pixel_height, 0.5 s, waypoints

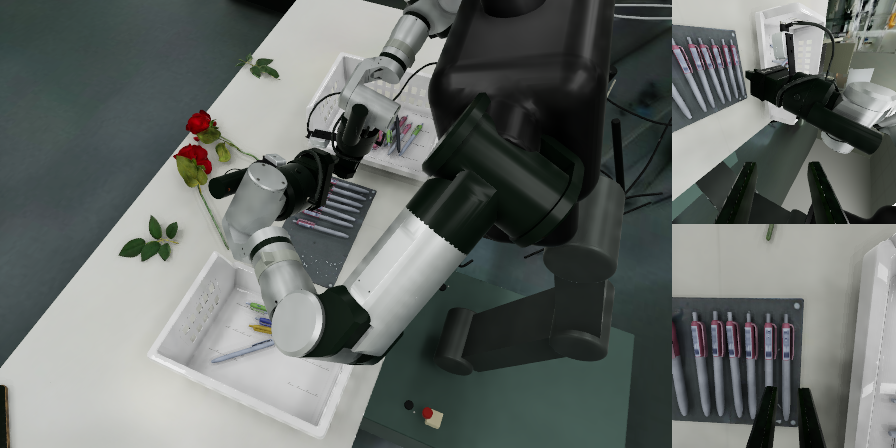R 25 942 782, -19 98 8, 38 0 93, 15. L -11 749 613, 49 52 70, 20 -85 49, 45. Camera 1007, 0 84 55, 100 0 0

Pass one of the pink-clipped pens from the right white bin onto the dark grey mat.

R385118113493507494499 L330174259500500500501
